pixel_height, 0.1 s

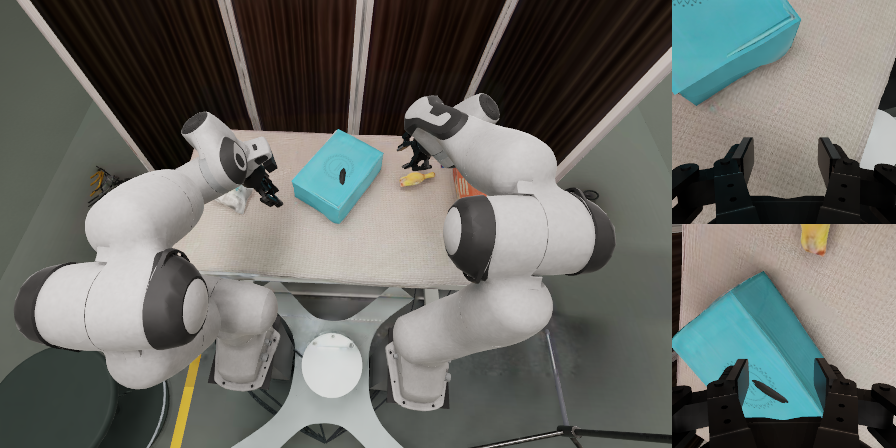R 229 867 697, -40 88 26, 29 39 -87, 46. L -157 876 555, 41 91 2, 33 -13 -93, 46. Camera 1106, 2 88 47, 100 -2 0

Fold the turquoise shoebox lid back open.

R400151226506492507491 L280197216499493493492
